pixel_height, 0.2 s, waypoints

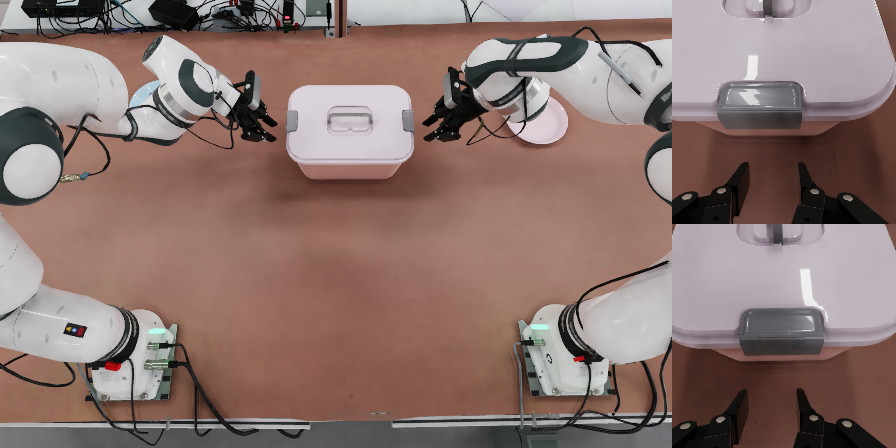R 240 921 615, -56 83 1, 1 0 100, 43. L -182 922 616, 57 82 -1, -1 -1 -100, 44. Camera 1044, -1 94 35, 100 1 0

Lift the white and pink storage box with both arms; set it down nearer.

R420132102500500503499 L280132101500499498499
